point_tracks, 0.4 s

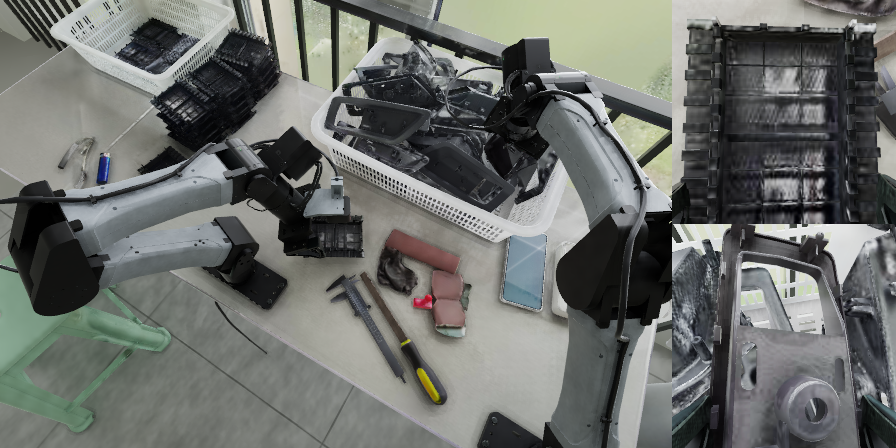R 361 -178 726, 39 -2 92, 76 57 -31, 73. L -31 17 713, 48 46 75, 1 85 -53, 88. Camera 695, -1 -47 -88
0: (522.5, 119.8, 0.616)
1: (496.9, 123.3, 0.741)
2: (539.4, 146.5, 0.712)
10: (283.9, 201.6, 0.623)
11: (319.5, 257.6, 0.684)
12: (320.3, 209.6, 0.741)

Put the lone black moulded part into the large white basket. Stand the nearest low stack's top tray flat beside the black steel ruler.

0: (523.0, 118.6, 0.614)
1: (506.2, 126.7, 0.732)
2: (530.2, 139.9, 0.716)
10: (284.7, 202.1, 0.622)
11: (321.1, 249.1, 0.692)
12: (322.5, 219.5, 0.727)
